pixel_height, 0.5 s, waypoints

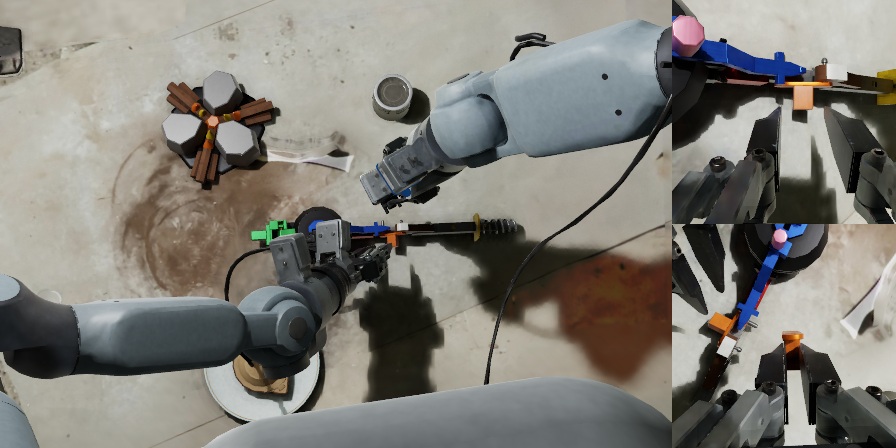R 73 1094 278, -27 96 -2, -52 -13 85, 9. L 67 1153 203, 48 75 45, 84 -55 3, 28. Camera 1204, 0 98 20, 100 0 0

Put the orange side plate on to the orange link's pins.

R387191096516461508491 L382248052500500500501
